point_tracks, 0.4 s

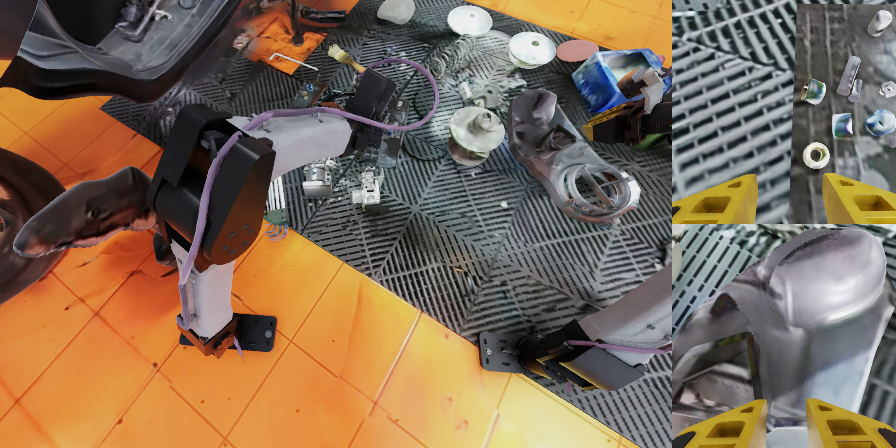R 587 -225 549, -42 -22 88, 76 -62 20, 19. L 68 -243 608, 17 -41 90, 98 20 -10, 33. Camera 565, -3 -31 -95
0: (679.6, 116.8, 0.443)
1: (587.0, 130.4, 0.545)
2: (596.3, 121.2, 0.553)
10: (358.7, 131.0, 0.500)
11: (373.2, 129.9, 0.605)
12: (352.6, 126.6, 0.610)

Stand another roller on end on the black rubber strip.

0: (680.1, 115.2, 0.447)
1: (590.2, 123.7, 0.547)
2: (594.9, 118.9, 0.551)
10: (361.5, 132.4, 0.505)
11: (374.7, 130.0, 0.610)
12: (354.1, 126.9, 0.615)
